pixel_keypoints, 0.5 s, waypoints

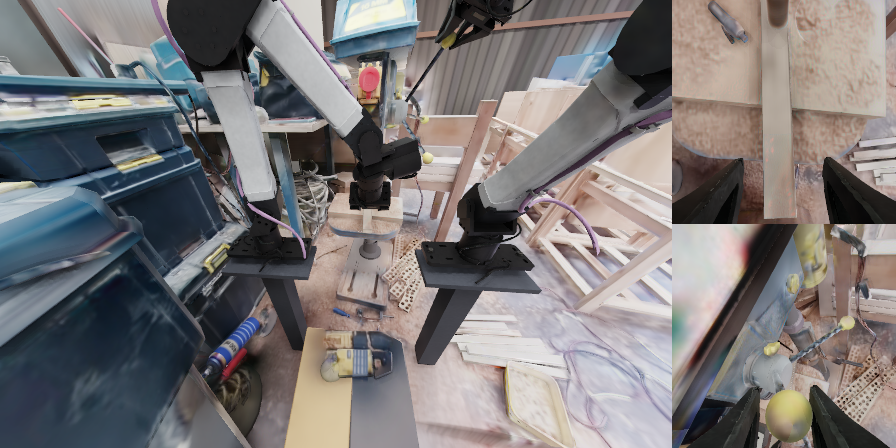R 235 -390 396, -24 -1 97, 96 15 24, 31. L 98 -49 554, 16 33 93, 98 3 -18, 49. Camera 376, -6 -81 -58

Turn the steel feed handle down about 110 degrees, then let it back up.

R676126503604221507619230499 L523441471540470476513467486
